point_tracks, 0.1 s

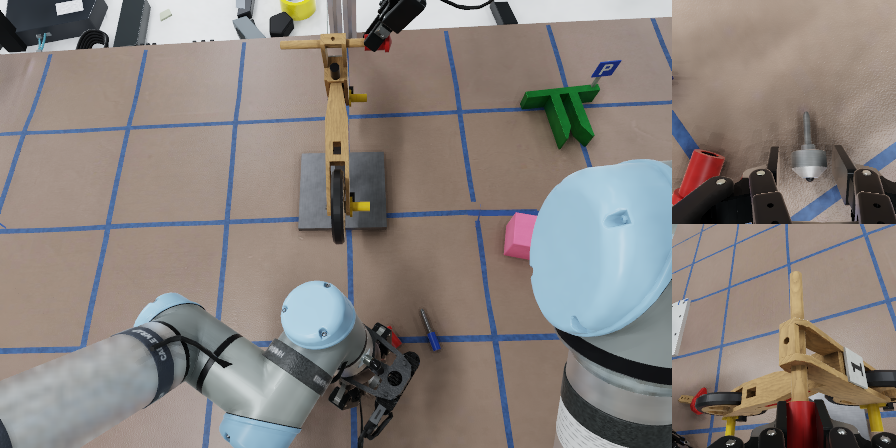R 53 -266 641, -57 60 55, 2 -66 75, 21. L 61 255 741, 27 53 80, -57 76 -31, 40. Camera 801, -6 -41 -91
0: (431.6, -40.8, 0.575)
1: (374.0, 42.6, 0.625)
2: (372.9, 32.4, 0.656)
10: (355.3, 357.8, 0.644)
11: (362.8, 394.8, 0.731)
12: (382.4, 363.2, 0.750)

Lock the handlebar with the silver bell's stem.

0: (431.5, -40.8, 0.575)
1: (373.7, 39.9, 0.633)
2: (373.1, 35.0, 0.648)
10: (355.2, 359.2, 0.645)
11: (369.3, 385.4, 0.739)
12: (375.8, 374.8, 0.745)
